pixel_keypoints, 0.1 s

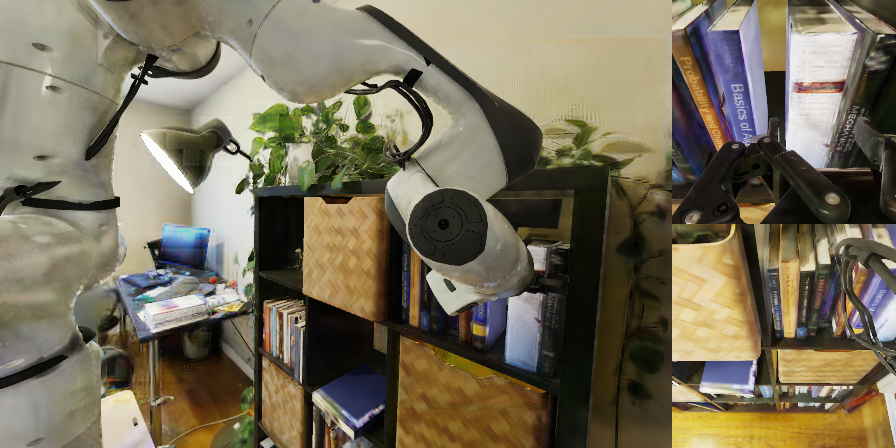R 325 106 478, 66 31 69, 70 8 -71, 68. Camera 653, 2 -100 -7

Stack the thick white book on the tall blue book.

R672576520661586512716602522
